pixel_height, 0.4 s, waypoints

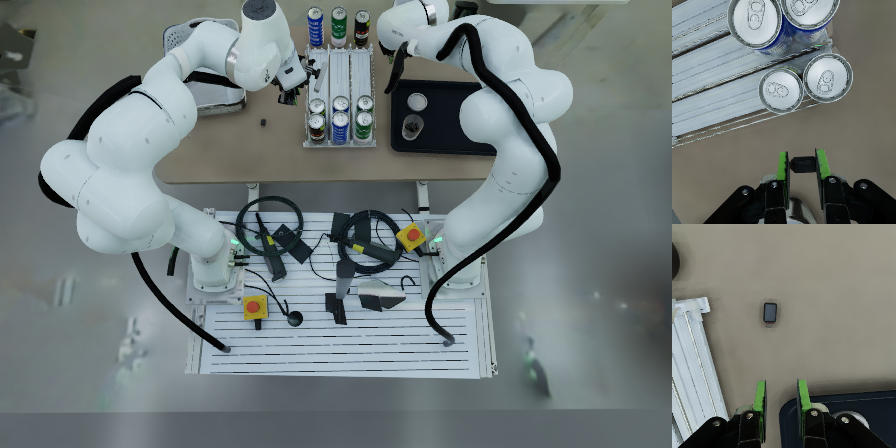R 204 1079 842, 0 100 0, 99 0 -12, 27. L -121 966 628, 9 99 5, -26 8 -96, 28. Camera 1151, 0 97 24, 100 0 0

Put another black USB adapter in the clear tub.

R393051064499510500501 L348097204503497490472
